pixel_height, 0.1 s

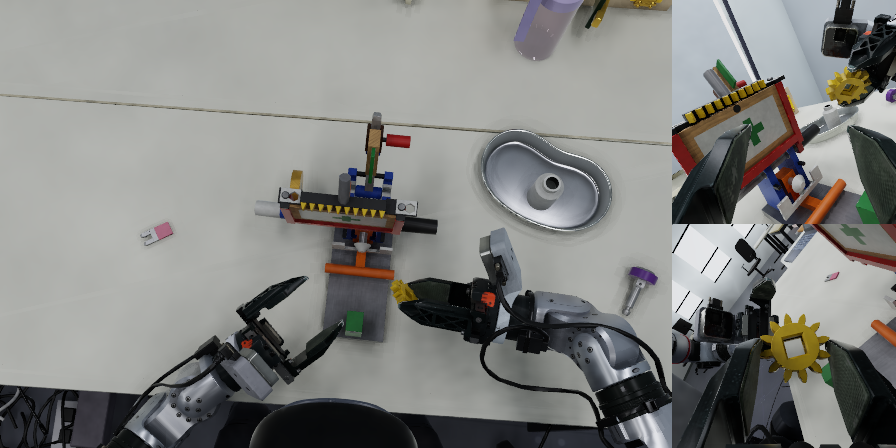R 82 785 154, -97 9 20, 20 76 62, 40. L -20 787 146, 79 -30 53, 61 42 -67, 61. Camera 925, 0 96 29, 100 0 0

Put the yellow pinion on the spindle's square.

R391297147499499500460 L322308142500502497501
